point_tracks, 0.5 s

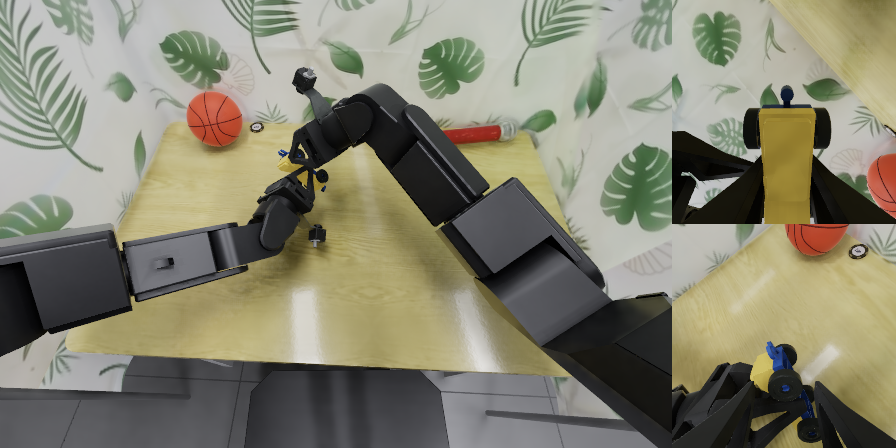R -61 -131 548, -66 18 73, 56 -54 63, 46. L -64 -101 588, 36 -77 53, -66 19 73, 30. Base. Camera 579, 0 -51 -86
0: (347.6, 124.8, 0.460)
1: (290.8, 159.6, 0.527)
2: (313.3, 145.7, 0.568)
10: (275.1, 218.8, 0.524)
11: (296.2, 176.4, 0.606)
12: (311.0, 168.3, 0.570)
base: (0.000, 0.000, 0.000)

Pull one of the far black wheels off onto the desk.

0: (347.5, 126.4, 0.466)
1: (291.5, 160.4, 0.533)
2: (313.8, 146.9, 0.575)
10: (275.1, 218.8, 0.525)
11: (300.5, 174.1, 0.595)
12: (306.4, 170.8, 0.581)
